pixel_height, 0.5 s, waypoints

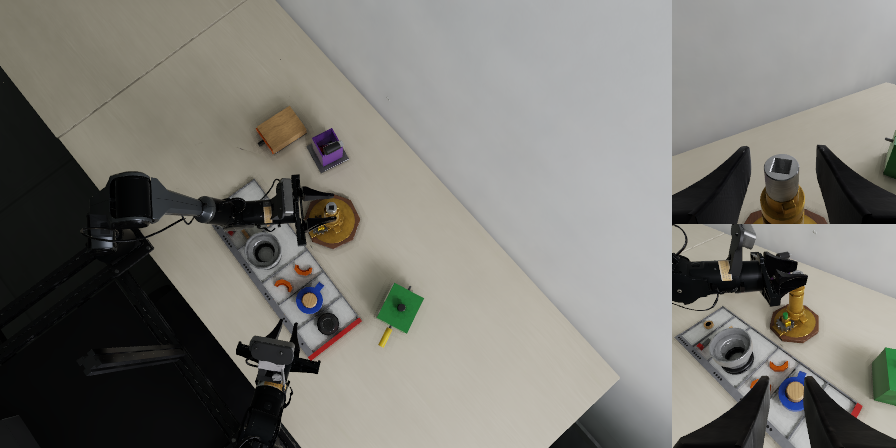R -95 1129 14, 19 58 80, 97 0 -23, 24. L -12 1220 286, 99 13 11, 11 0 -99, 48. Camera 1387, 0 98 20, 100 0 0

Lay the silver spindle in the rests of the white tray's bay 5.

R287328257500500500501 L330208155500500503501
